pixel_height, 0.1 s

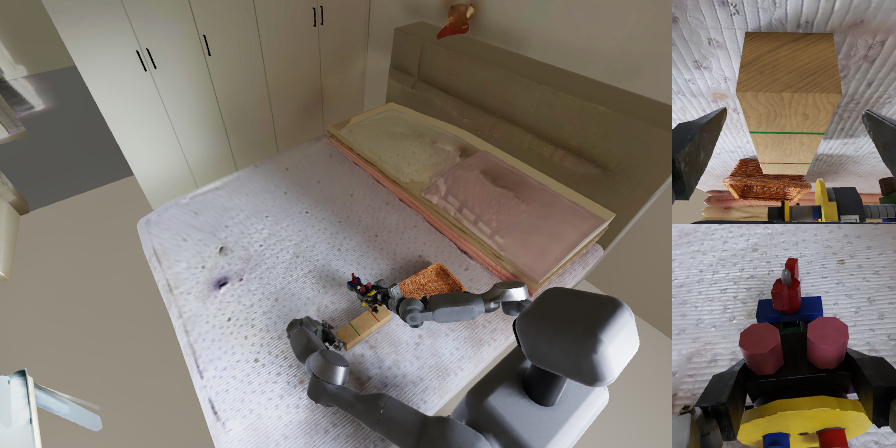R 130 1333 861, -52 54 66, 78 0 62, 64. L 15 1407 680, 47 81 34, -58 0 81, 87. Camera 1495, 0 73 69, 100 0 0

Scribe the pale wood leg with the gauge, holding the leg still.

R373286176500490500480 L339337088499500500501
